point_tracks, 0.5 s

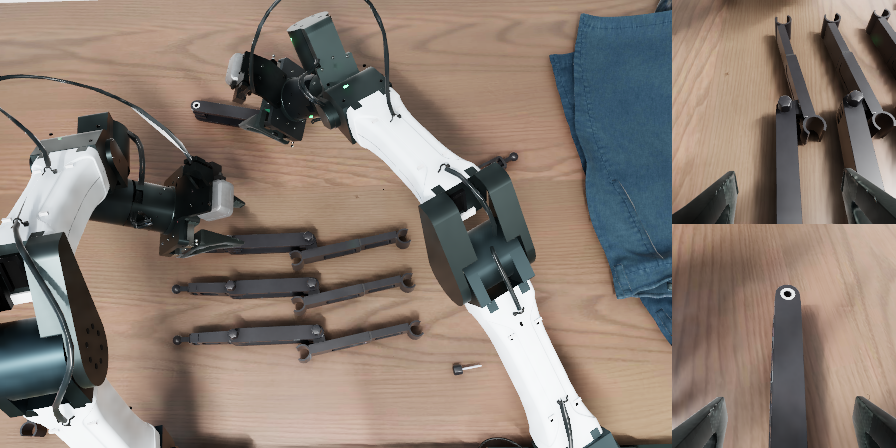R -126 -174 965, -76 0 65, 19 -96 22, 59. L -133 -1 850, 82 17 55, 3 94 -34, 52. Camera 907, -2 -34 -94
0: (310.5, 96.7, 0.886)
1: (245.9, 131.9, 0.956)
2: (257.4, 83.2, 0.973)
10: (145.1, 206.1, 0.784)
11: (234.0, 249.1, 0.838)
12: (235.3, 197.5, 0.862)

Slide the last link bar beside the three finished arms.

0: (306.4, 99.8, 0.899)
1: (242.5, 133.5, 0.968)
2: (254.0, 85.0, 0.985)
10: (145.1, 206.1, 0.784)
11: (234.1, 249.2, 0.837)
12: (235.4, 197.3, 0.862)
